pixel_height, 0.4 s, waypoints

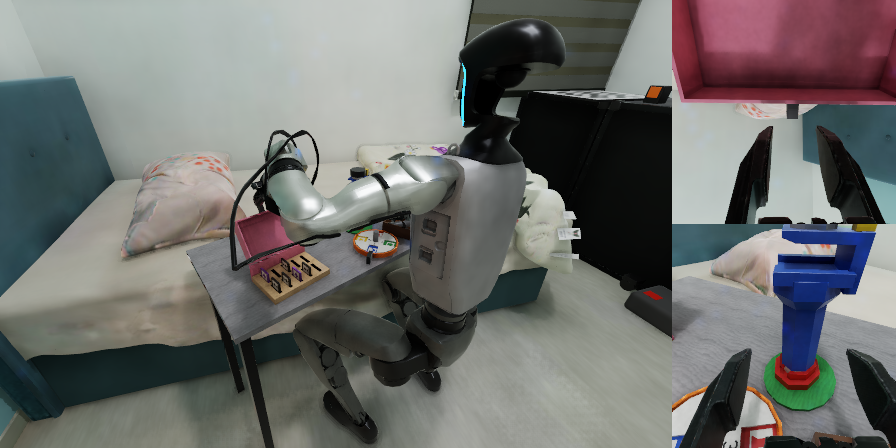R 114 379 786, -90 10 43, 43 -2 90, 75. L -173 292 635, -50 67 55, -75 -1 -67, 34. Camera 563, 0 49 87, 100 0 0

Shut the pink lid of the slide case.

R374204187501505506501 L264200270500500500501
